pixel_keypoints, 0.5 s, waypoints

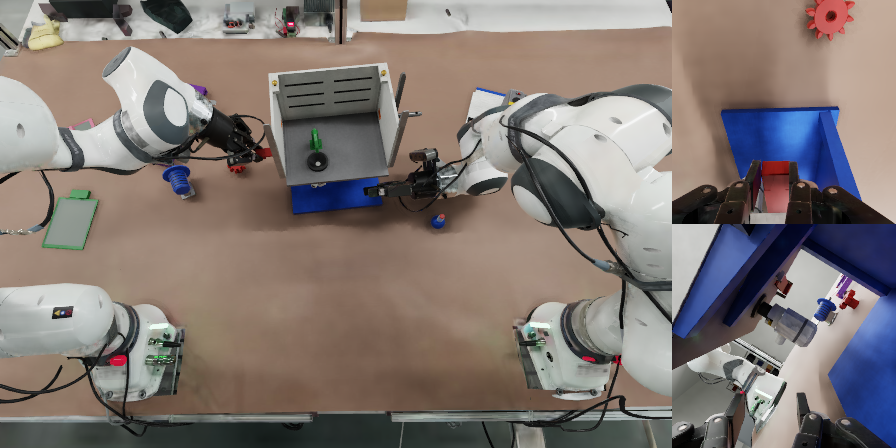R 90 -84 917, -98 14 -11, -14 -20 97, 44. L -198 -180 871, 50 23 83, -12 -94 33, 24. Camera 935, -1 -35 -94

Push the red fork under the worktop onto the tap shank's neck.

R577444500537455504531451496 L387359502423388497424398506
